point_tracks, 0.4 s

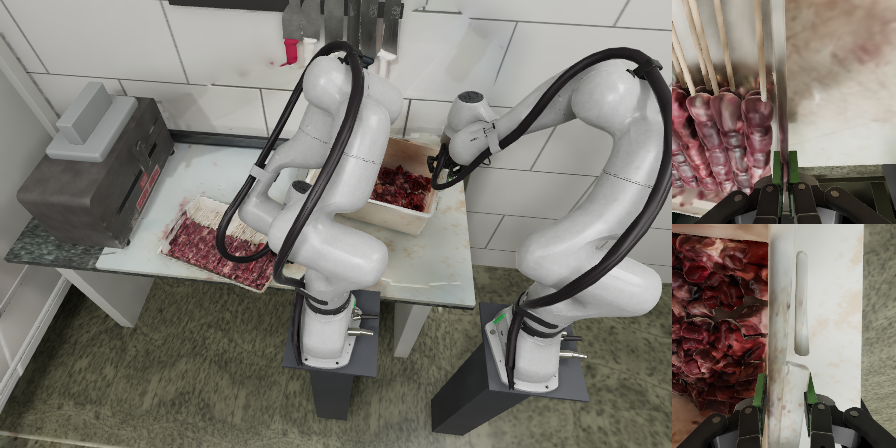R 366 -155 1386, -2 58 81, 98 19 -11, 33. L -176 129 1309, -27 66 70, 91 40 -3, 8. Camera 1189, 1 -58 -81
0: (450.6, 154.4, 1.289)
1: (434.0, 178.0, 1.389)
2: (449.4, 180.7, 1.384)
10: (289.1, 240.0, 1.225)
11: (286.1, 265.1, 1.309)
12: (278.4, 261.6, 1.310)

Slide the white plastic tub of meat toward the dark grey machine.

0: (442.1, 152.0, 1.295)
1: (429.5, 176.2, 1.394)
2: (435.2, 177.4, 1.393)
10: (298.9, 241.5, 1.221)
11: (295.6, 266.4, 1.304)
12: (289.8, 264.1, 1.305)
